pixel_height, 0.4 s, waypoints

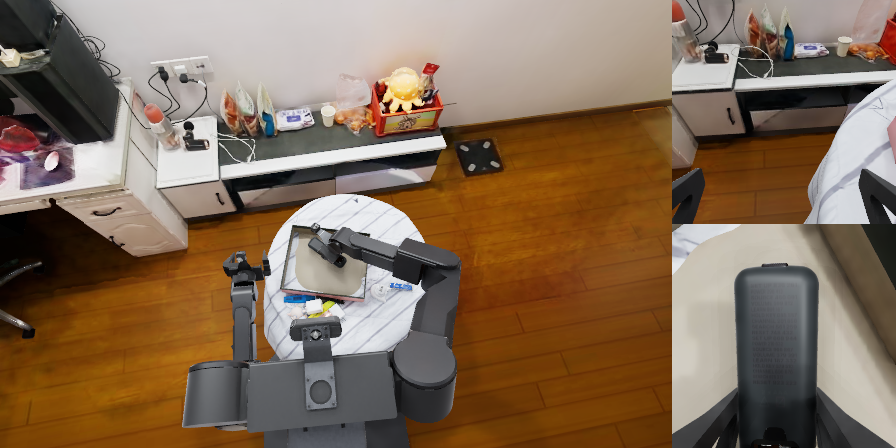R -42 1199 461, -32 94 10, 60 12 79, 45. L -308 1135 429, -9 37 92, 100 3 9, 99. Camera 1238, -1 90 43, 100 1 0

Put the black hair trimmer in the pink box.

R329253027499501498455 L249254104
